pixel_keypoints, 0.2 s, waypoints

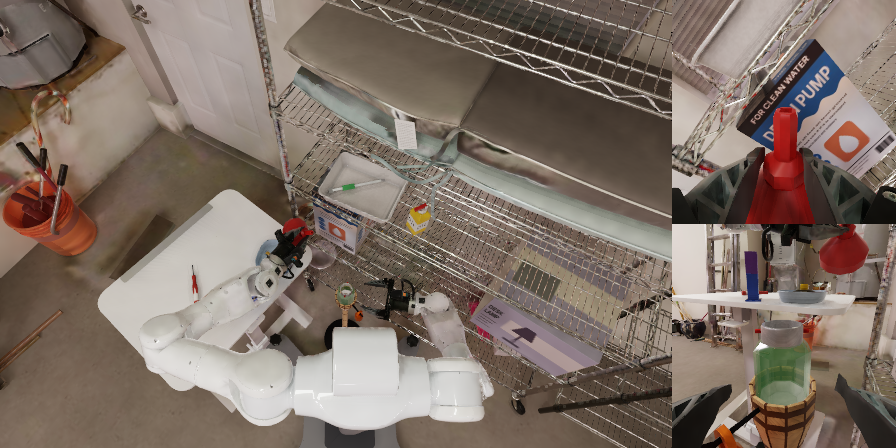R 106 263 1408, -97 -11 21, 20 -86 47, 87. L -111 32 1331, 49 -58 65, 46 81 38, 33. Camera 1297, -1 -49 -87

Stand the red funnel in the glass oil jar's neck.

R562616500527631498531585502 L453553501474522497471516504
